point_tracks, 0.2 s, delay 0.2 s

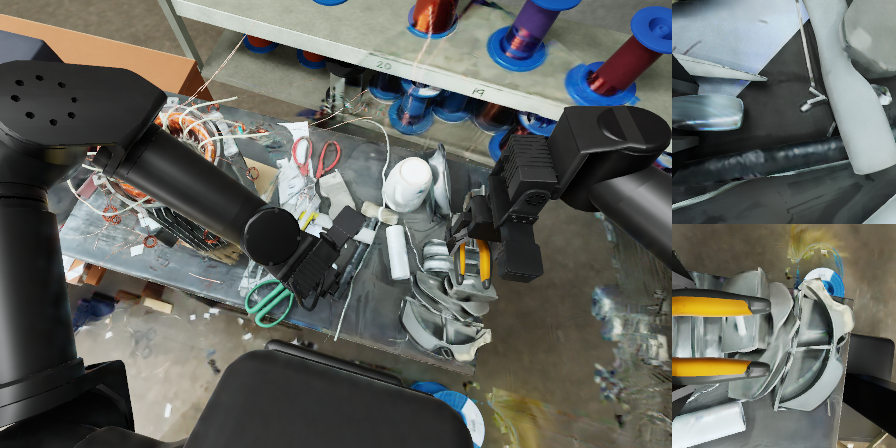R 248 47 631, -4 56 83, -99 -13 5, 68. L -33 118 730, 4 27 96, 79 58 -20, 33. Camera 751, 0 -33 -94
0: (500.4, 211.0, 0.532)
1: (496.5, 253.4, 0.629)
2: (448.0, 246.7, 0.633)
10: (314.6, 272.1, 0.614)
11: (330.5, 287.7, 0.724)
12: (310.7, 272.3, 0.735)

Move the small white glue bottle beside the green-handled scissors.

0: (500.4, 211.0, 0.531)
1: (485.1, 251.8, 0.630)
2: (459.2, 248.3, 0.632)
10: (314.2, 268.2, 0.593)
11: (330.9, 284.6, 0.703)
12: (310.5, 268.7, 0.714)
